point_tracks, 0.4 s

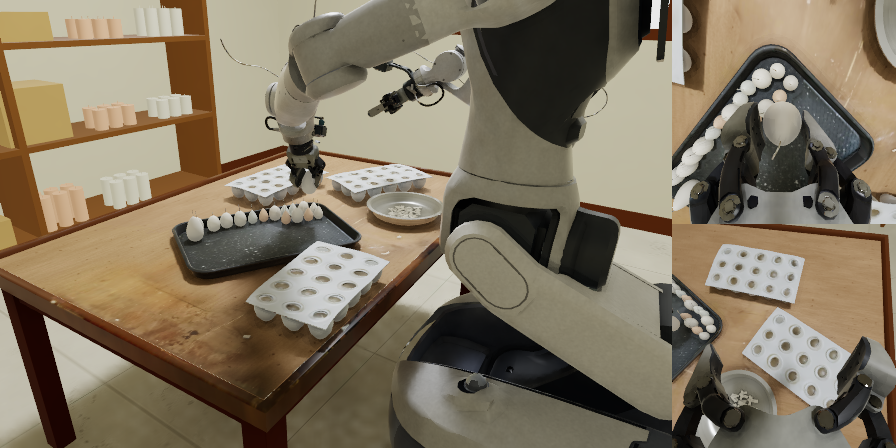R 113 -320 1409, -77 36 52, 40 -36 84, 126. L -67 -106 1261, 13 68 72, 94 14 -30, 39. Camera 509, 0 -92 -39
0: (411.1, 90.9, 1.346)
1: (366.4, 116.6, 1.347)
2: (383.6, 107.9, 1.471)
10: (301.2, 145.5, 1.174)
11: (320.5, 184.1, 1.252)
12: (299.0, 181.3, 1.270)

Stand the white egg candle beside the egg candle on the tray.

10: (284.3, 150.1, 1.139)
11: (298.9, 187.7, 1.228)
12: (277.8, 187.2, 1.230)
